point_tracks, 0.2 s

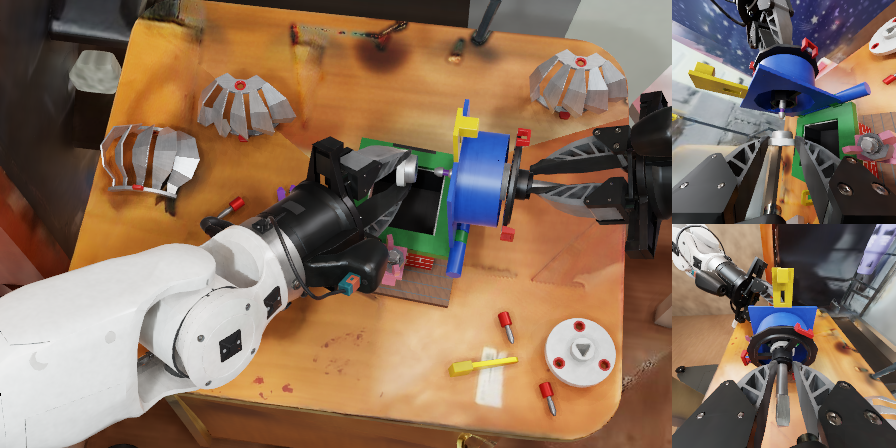R 188 -35 831, -83 4 55, 20 -90 38, 21. L 54 -47 854, 68 -44 59, 2 81 58, 32. Camera 924, 0 -39 -92
0: (690.6, 175.0, 0.765)
1: (546.2, 205.6, 0.823)
2: (551.6, 164.5, 0.839)
10: (302.7, 230.7, 0.783)
11: (395.1, 196.1, 0.869)
12: (396.2, 147.4, 0.838)

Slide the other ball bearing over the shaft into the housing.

0: (690.4, 176.4, 0.766)
1: (546.4, 206.7, 0.825)
2: (551.8, 166.2, 0.840)
10: (305.8, 230.7, 0.783)
11: (398.0, 191.6, 0.866)
12: (398.9, 152.2, 0.841)
